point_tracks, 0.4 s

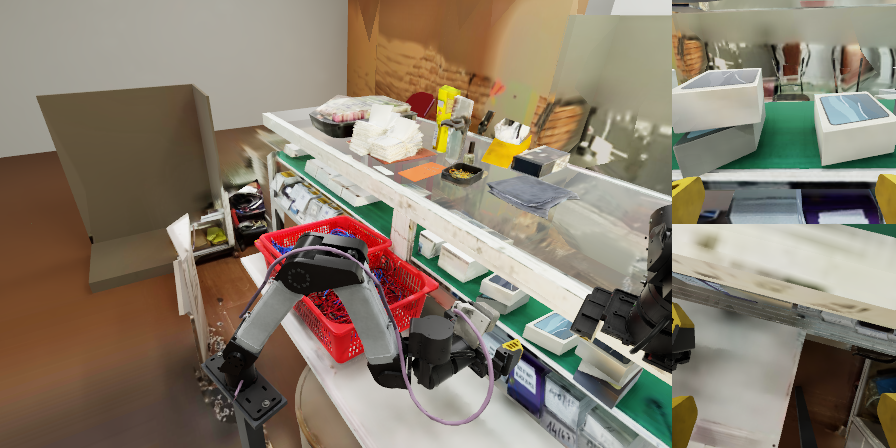R 394 172 491, 32 60 73, 73 34 -60, 94. L 312 208 742, 85 -30 44, 53 43 -73, 88. Camera 579, 0 -87 -49
0: (666.7, 316.8, 0.403)
1: (587.3, 332.4, 0.525)
2: (692.8, 380.9, 0.457)
10: (450.4, 356.6, 0.690)
11: (517.7, 347.2, 0.703)
12: (471.7, 312.5, 0.782)

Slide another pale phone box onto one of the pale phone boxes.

0: (666.7, 316.8, 0.403)
1: (587.3, 332.3, 0.525)
2: (692.8, 380.9, 0.457)
10: (440.1, 340.4, 0.701)
11: (505.3, 326.8, 0.716)
12: (459.2, 295.7, 0.794)
